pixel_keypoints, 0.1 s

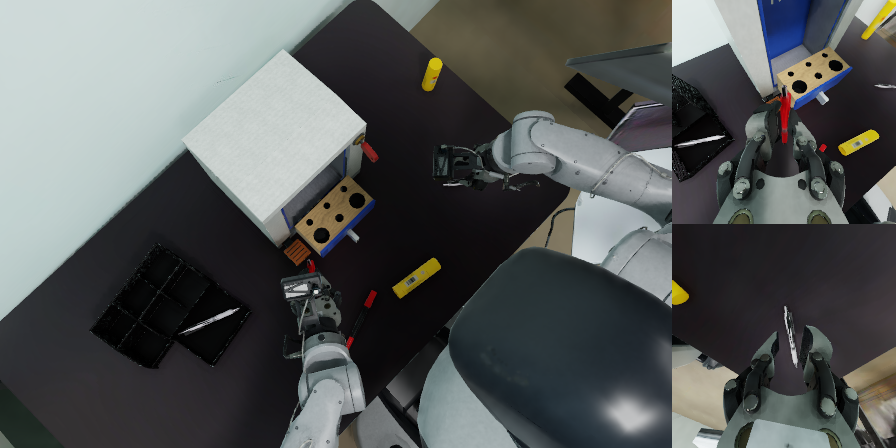R 280 -109 1307, -32 16 93, 6 -98 18, 29. L -45 99 1151, -17 -73 66, 98 -22 1, 9. Camera 1334, 0 -19 -98

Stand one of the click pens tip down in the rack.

R658406501628445501628409502 L493639501488554492477558492
